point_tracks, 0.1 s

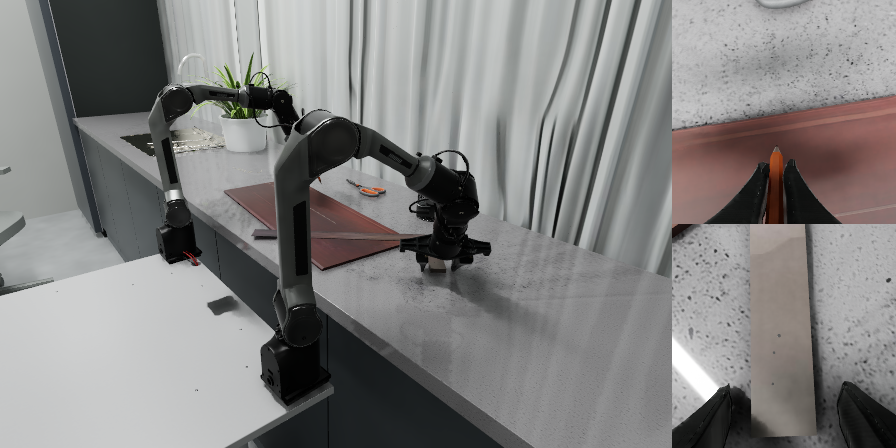R 212 84 867, 5 56 83, 100 3 -8, 55. L -61 -157 1220, 46 72 52, 38 36 -85, 7. Camera 430, 0 -92 -39
0: (448.9, 232.8, 0.768)
1: (420.5, 263.9, 0.870)
2: (457.2, 265.2, 0.864)
10: (294.2, 135.7, 1.158)
11: (316.8, 171.3, 1.209)
12: (313.6, 168.9, 1.232)

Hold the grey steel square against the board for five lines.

0: (448.5, 231.5, 0.767)
1: (420.6, 262.8, 0.869)
2: (457.1, 263.9, 0.863)
10: (294.1, 135.7, 1.158)
11: (316.4, 171.0, 1.212)
12: (314.0, 169.2, 1.229)
